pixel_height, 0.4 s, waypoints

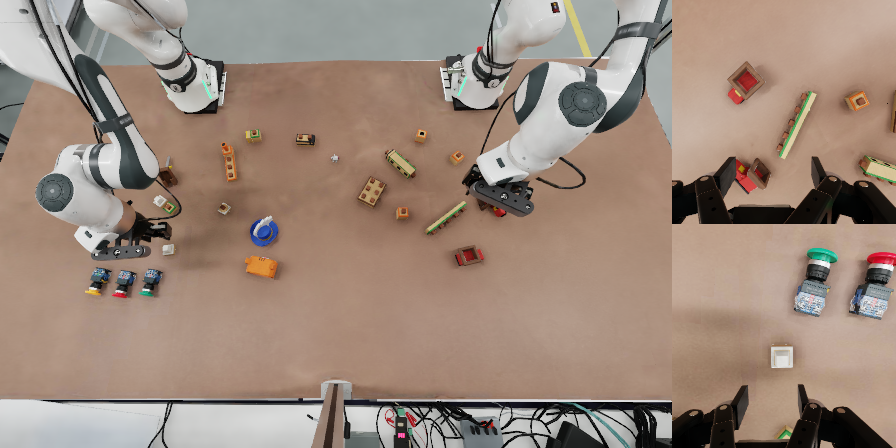R -544 845 261, -4 100 5, -99 -3 -11, 54. L 363 725 323, 0 100 0, -88 0 48, 78. Camera 928, -2 94 33, 100 2 0

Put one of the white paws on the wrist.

R156242079494502496499 L483199204500500500499
